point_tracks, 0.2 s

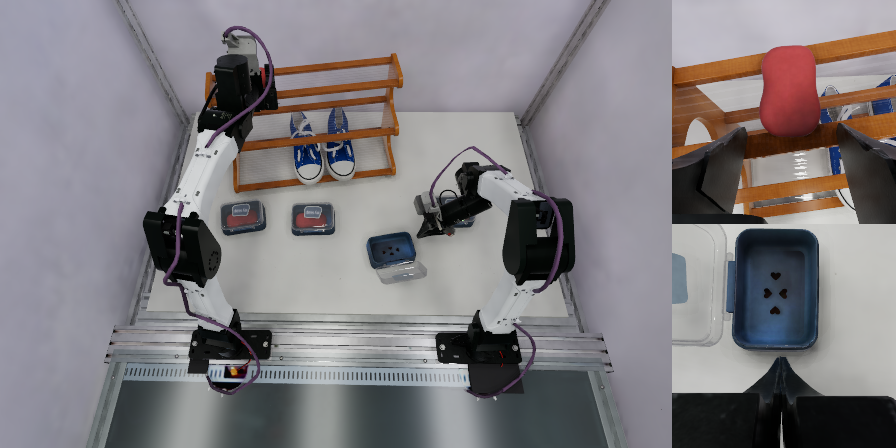R 224 28 991, -78 43 46, -20 -86 46, 0. L -200 -326 904, -2 -69 72, 100 -1 2, 76. Camera 960, -1 -47 -88
0: (462.1, 214.9, 0.937)
1: (421.1, 237.9, 0.987)
2: (418.9, 231.3, 0.996)
10: (246.3, 113.7, 0.818)
11: (273.7, 90.2, 0.905)
12: (234.2, 90.1, 0.904)

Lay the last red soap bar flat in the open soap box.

0: (462.1, 215.0, 0.936)
1: (421.2, 238.0, 0.987)
2: (418.9, 231.4, 0.996)
10: (246.6, 107.8, 0.820)
11: (273.3, 82.1, 0.902)
12: (234.2, 83.1, 0.902)
